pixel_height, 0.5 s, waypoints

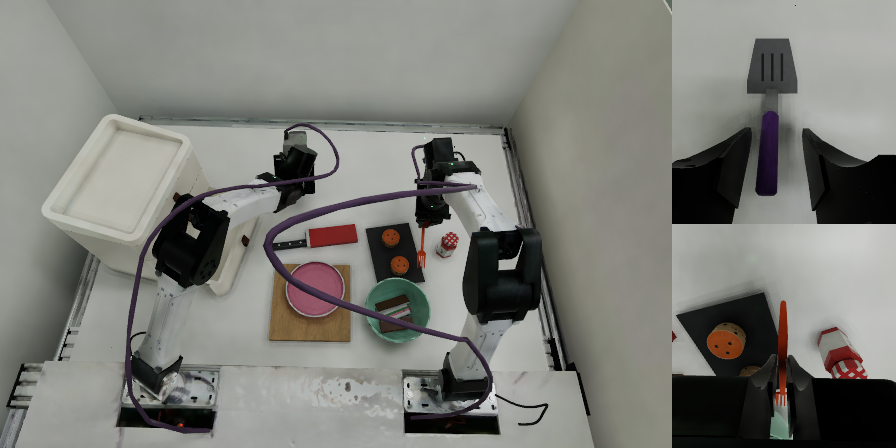R 235 869 471, 3 96 28, 99 0 -10, 7. L -92 917 620, -2 64 77, 100 -1 4, 48. Camera 963, 2 88 47, 100 -2 0

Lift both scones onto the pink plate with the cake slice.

R424222093500499500493 L295182042500500499501
